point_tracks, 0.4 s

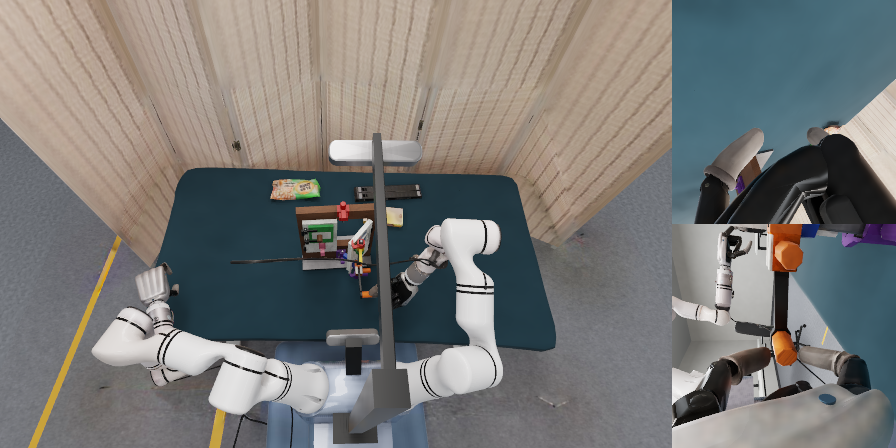R 108 217 1163, -95 30 4, 17 41 90, 25, tips 14 95 118, 4 120 150, -8 78 94, -25 82 77, -43 76 77. L -501 171 1153, 33 -9 94, -42 -90 6, 34, tips 20 93 120, 44 123 143, 34 75 79, 51 74 70, 61 80 51. Camera 1255, 0 -51 -86
0: (408.1, 282.9, 1.158)
1: (370.2, 292.5, 1.143)
2: (371.4, 296.0, 1.183)
3: (0.014, 0.095, 0.118)
4: (0.004, 0.120, 0.150)
5: (-0.008, 0.078, 0.094)
6: (-0.025, 0.082, 0.077)
7: (-0.043, 0.076, 0.077)
10: (140.8, 290.0, 1.040)
11: (169.3, 271.8, 1.155)
12: (176.3, 287.9, 1.152)
13: (0.020, 0.093, 0.120)
14: (0.044, 0.123, 0.143)
15: (0.034, 0.075, 0.079)
16: (0.051, 0.074, 0.070)
17: (0.061, 0.080, 0.051)

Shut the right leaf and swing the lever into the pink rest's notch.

0: (404.7, 283.5, 1.159)
1: (366.9, 293.2, 1.145)
2: (368.1, 296.5, 1.183)
10: (140.7, 289.9, 1.040)
11: (168.9, 271.0, 1.155)
12: (176.6, 288.7, 1.151)
13: (0.020, 0.094, 0.119)
14: (0.044, 0.122, 0.143)
